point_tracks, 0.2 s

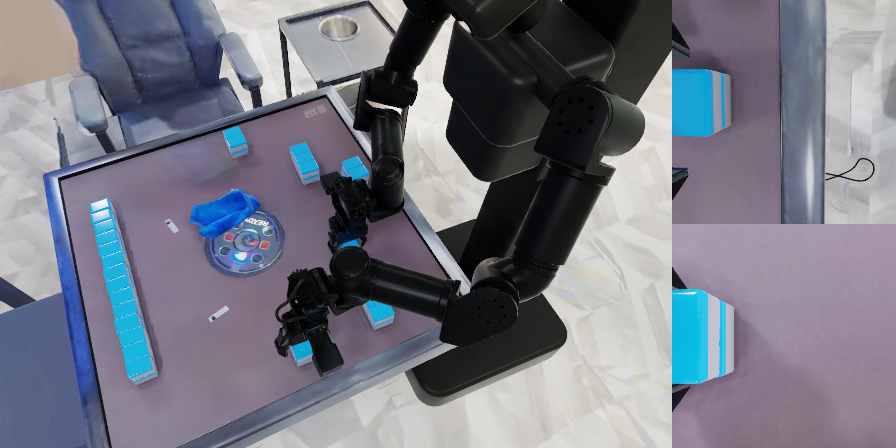R 29 62 1279, 0 58 82, 93 -31 22, 54. L -75 261 1085, -11 61 79, -90 27 -34, 75. Camera 1116, 0 -57 -82
0: (348.3, 220.9, 1.181)
1: (333.9, 252.8, 1.271)
2: (360.3, 243.7, 1.287)
10: (304.8, 318.5, 0.991)
11: (281.2, 351.8, 1.069)
12: (321.4, 336.4, 1.101)

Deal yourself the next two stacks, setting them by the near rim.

0: (348.4, 220.7, 1.181)
1: (335.5, 252.1, 1.272)
2: (358.9, 244.2, 1.286)
10: (313.0, 309.4, 0.979)
11: (281.2, 344.3, 1.046)
12: (321.7, 331.9, 1.088)
